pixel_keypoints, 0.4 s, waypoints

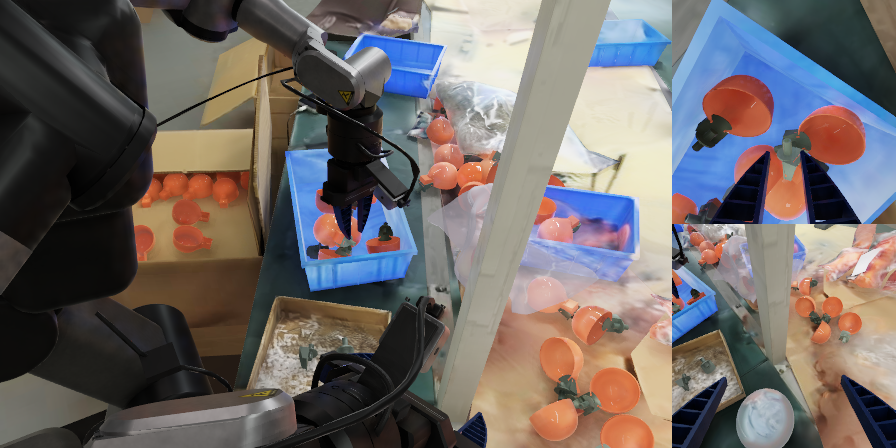R 90 170 581, 51 1 86, 78 41 -46, 102. L 30 8 1035, 0 84 55, -71 38 -59, 26. Camera 774, 0 -74 -67

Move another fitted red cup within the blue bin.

L517434512508528513523515510
